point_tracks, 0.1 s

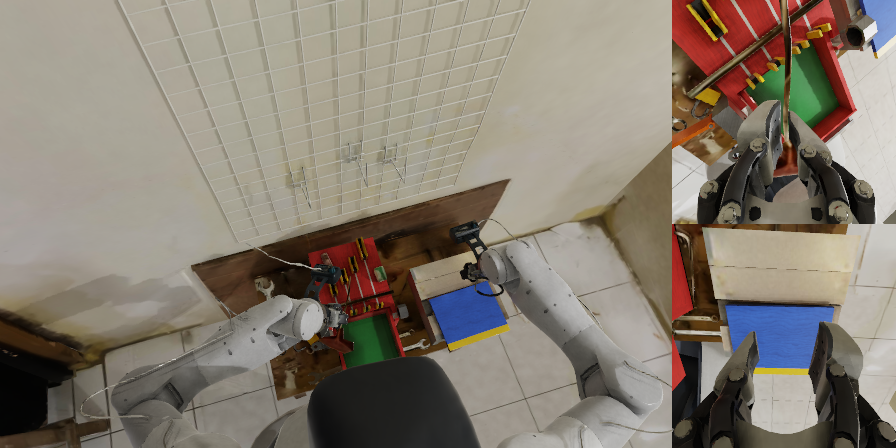R 356 124 1318, -8 16 98, 94 -31 13, 46. L 14 229 1248, 45 14 88, 88 8 -46, 4. Camera 1481, -1 -41 -91
0: (488.4, 267.5, 1.200)
1: (459.8, 275.2, 1.314)
2: (482.4, 267.0, 1.322)
10: (318.6, 316.8, 1.142)
11: (345.9, 316.6, 1.242)
12: (337.2, 315.0, 1.253)

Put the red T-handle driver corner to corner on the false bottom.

0: (488.4, 267.5, 1.200)
1: (459.8, 275.1, 1.314)
2: (482.4, 267.0, 1.322)
10: (328.1, 323.2, 1.146)
11: (353.4, 323.7, 1.248)
12: (346.2, 322.3, 1.257)
